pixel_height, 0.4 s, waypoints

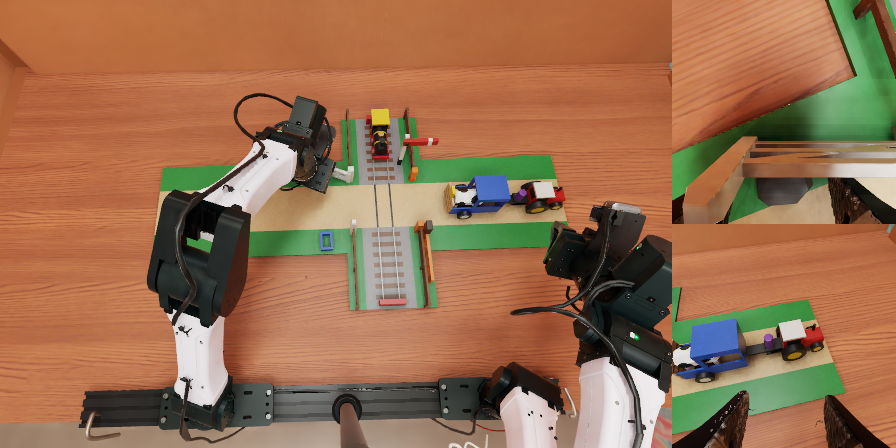R 387 611 207, 18 58 79, 97 0 -22, 44. L -52 769 393, 13 94 31, 93 0 -37, 59. Camera 795, 0 94 34, 100 0 0

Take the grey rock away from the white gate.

R572232184500500500499 L313174023500500500496
